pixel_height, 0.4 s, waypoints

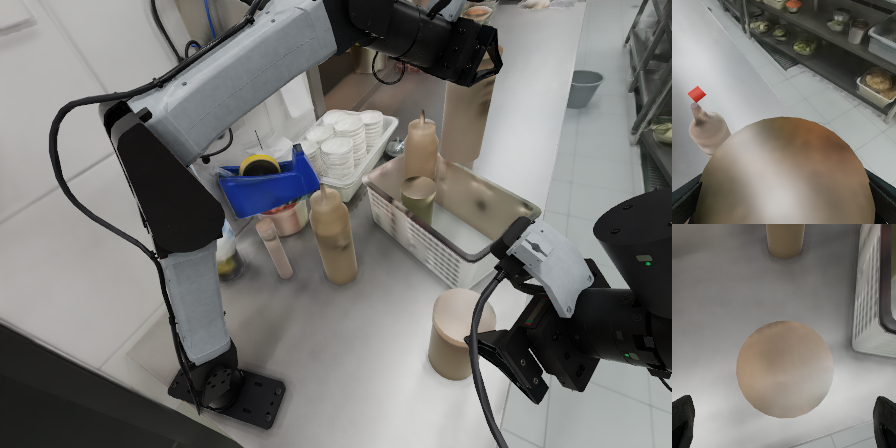R 134 347 173, -49 71 51, 73 0 69, 98. L 170 188 483, 77 48 42, 48 0 -88, 72. Camera 549, -11 71 69, 99 15 0

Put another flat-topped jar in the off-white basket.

R477316165500500500501 L470087319500501500460
